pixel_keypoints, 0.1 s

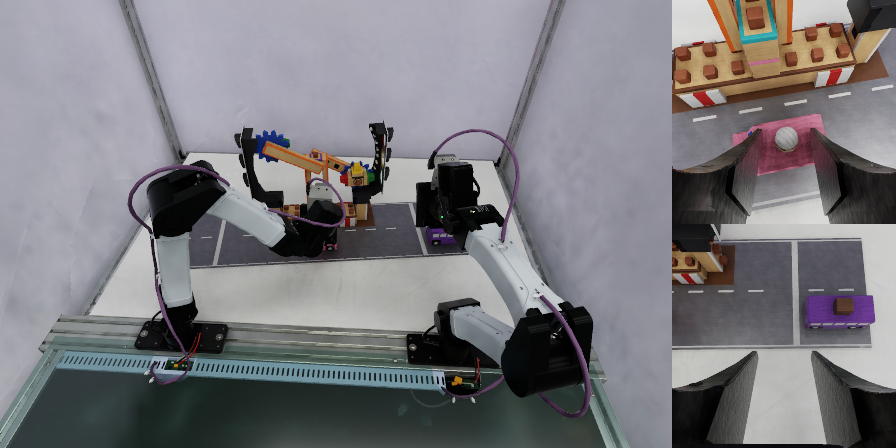R 225 -24 942, -4 -23 97, 100 -4 3, 48. L -38 8 1069, 10 -39 92, 99 7 -8, 43. Camera 819, -1 -73 -69

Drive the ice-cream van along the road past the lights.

R609503500579486500609484500 L479533500489505502483504498
